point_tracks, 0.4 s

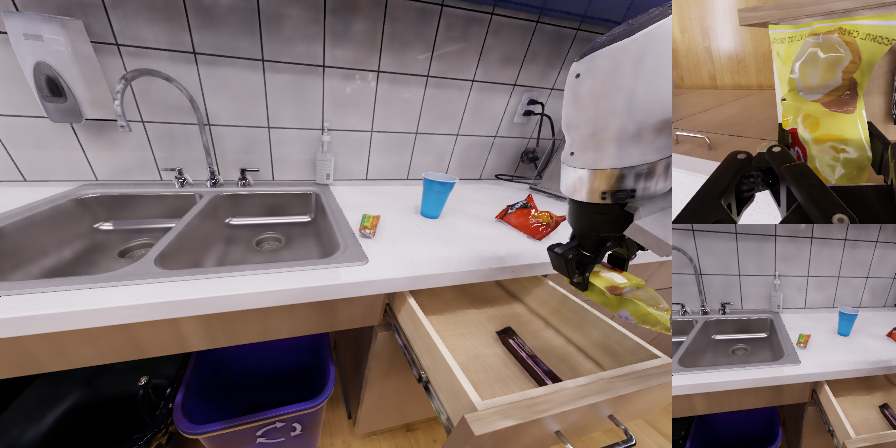R 427 86 346, 43 80 42, -90 42 10, 55. Camera 441, 5 -89 -46
0: (605.4, 217.0, 0.295)
1: (621.0, 267.6, 0.342)
2: (574.0, 285.9, 0.349)

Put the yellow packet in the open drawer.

0: (573.7, 254.1, 0.330)
1: (588.7, 293.2, 0.381)
2: (548.8, 310.5, 0.387)
